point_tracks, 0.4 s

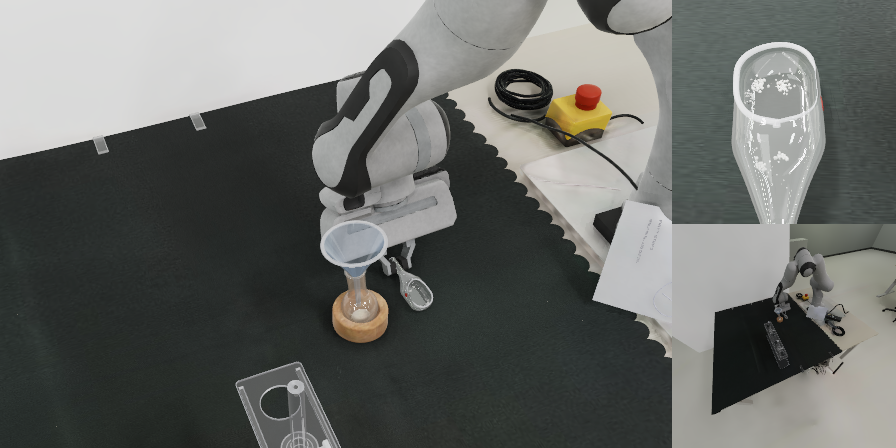R 88 58 1304, 18 92 35, -90 30 -31, 9. Camera 958, 0 -72 -69
0: (382.9, 187.2, 1.263)
1: (405.5, 261.0, 1.309)
2: (387.7, 267.3, 1.300)

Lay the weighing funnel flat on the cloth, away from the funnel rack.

0: (382.5, 164.8, 1.249)
1: (403.8, 240.7, 1.295)
2: (388.9, 245.8, 1.287)
